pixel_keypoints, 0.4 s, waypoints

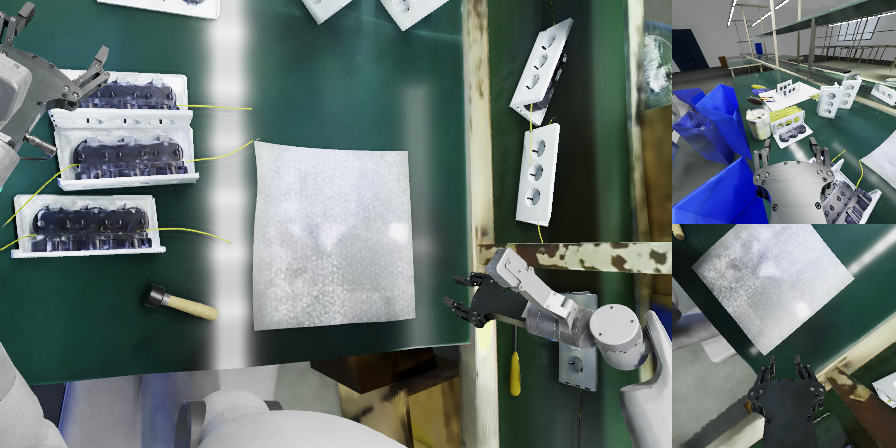R 206 114 923, -68 -15 72, 51 -80 32, 35. L -283 -191 570, 29 -86 43, 82 45 35, 70. Camera 851, 41 -4 -91

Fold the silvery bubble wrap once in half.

R662595481591601487605552486
